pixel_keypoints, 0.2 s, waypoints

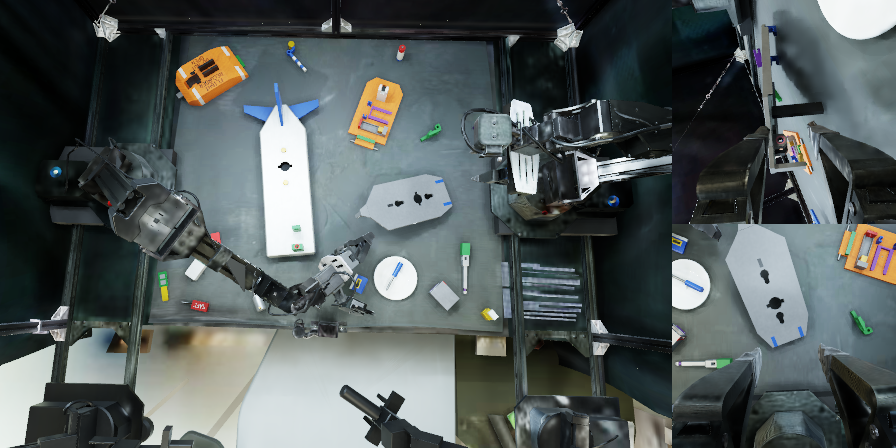R 255 -108 740, -47 14 87, 3 -98 17, 45. L 67 32 902, 73 -55 40, -33 23 92, 30. Camera 963, 0 -18 -98

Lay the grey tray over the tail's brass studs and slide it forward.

R699381500640435501639388499 L490567485527521481535514487
